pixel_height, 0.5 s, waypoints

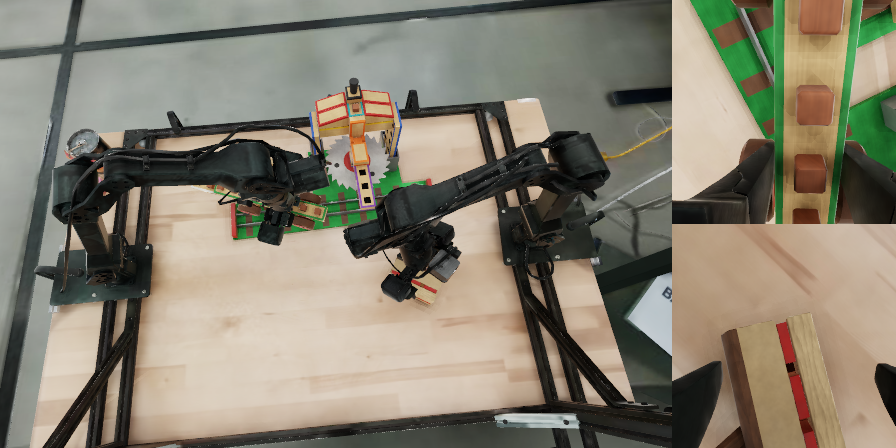R 165 790 183, 30 89 -33, -65 -6 -75, 79. L -111 780 345, 9 97 22, 27 -24 93, 31. Camera 890, -2 93 36, 100 2 0

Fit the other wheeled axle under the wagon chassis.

R425277089502471491501 L286201081471452505469
